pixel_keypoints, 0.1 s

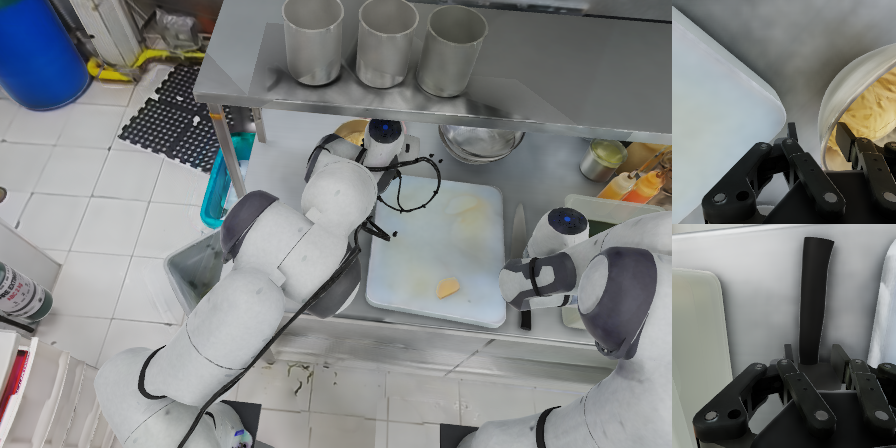R 480 162 1130, 15 50 85, -97 -7 21, 42. L 125 -169 1258, 7 9 99, -60 -79 11, 43. Camera 1083, 2 -48 -88

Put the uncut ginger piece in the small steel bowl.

R700567500704598499674594501 L546391491535388493555424491
